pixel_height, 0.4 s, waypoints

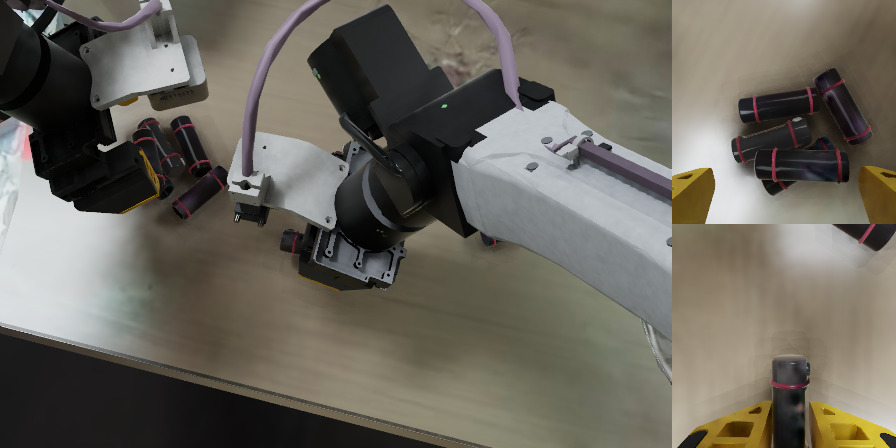R 18 673 277, -37 93 8, 22 0 98, 17. L -129 649 356, 43 89 13, 28 0 -96, 74. Camera 703, 4 92 40, 100 -4 0

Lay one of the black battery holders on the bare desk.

R328255021498500499486 L139152040499501501501
